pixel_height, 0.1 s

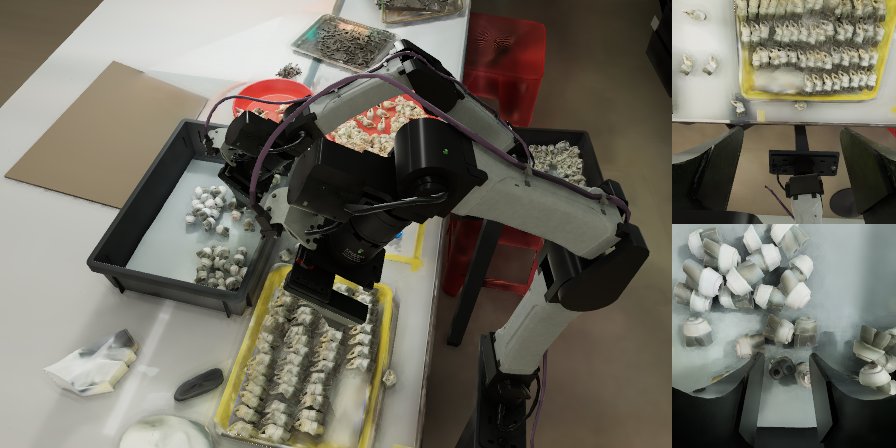R -208 855 789, -67 72 18, 23 -2 97, 39. L -1 587 375, -46 88 9, 20 1 98, 87. Camera 908, -1 77 64, 100 1 0

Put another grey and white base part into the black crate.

R255185110500490496509 L340290321
